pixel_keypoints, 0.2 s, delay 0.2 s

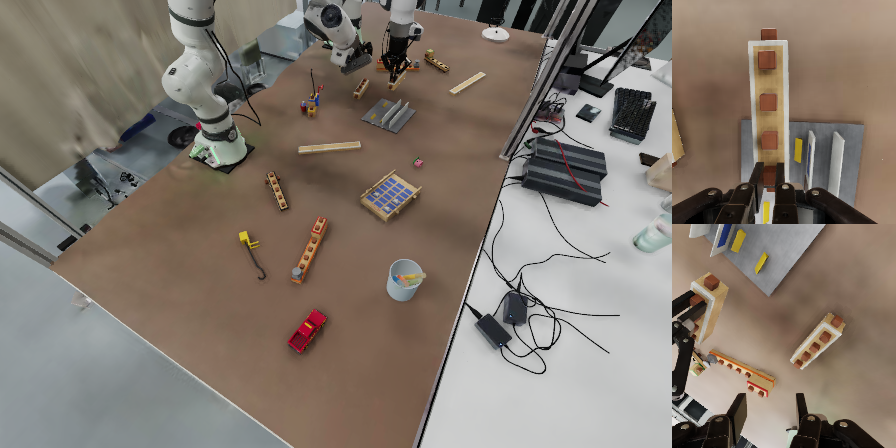R 109 -686 1292, 35 -6 93, -89 30 35, 46. L 250 -638 1325, 0 60 80, 86 41 -31, 14. Camera 850, -1 -58 -82

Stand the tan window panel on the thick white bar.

R515248470532257469517277474 L561255474558299479554296475
